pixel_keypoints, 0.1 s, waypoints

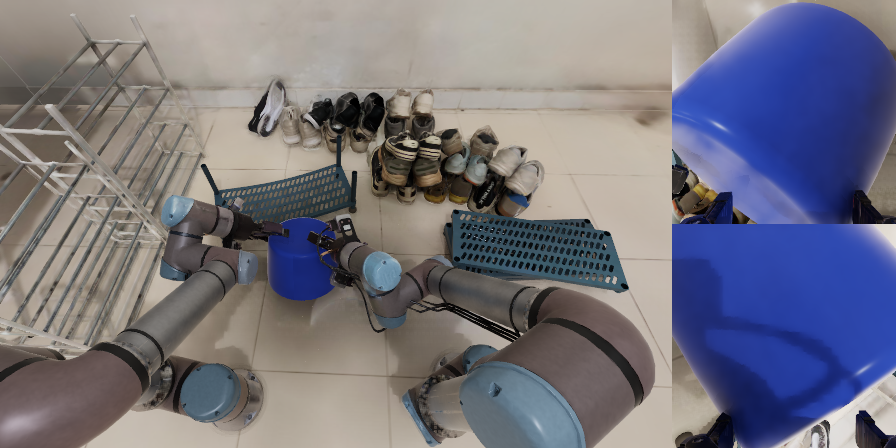R -36 46 926, -46 -19 87, -80 -33 -50, 88. L -173 36 939, 66 21 72, -75 16 65, 88. Camera 1000, -2 -56 -83

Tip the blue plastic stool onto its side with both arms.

R519521498509526496481508497 L419498492441522488465507495
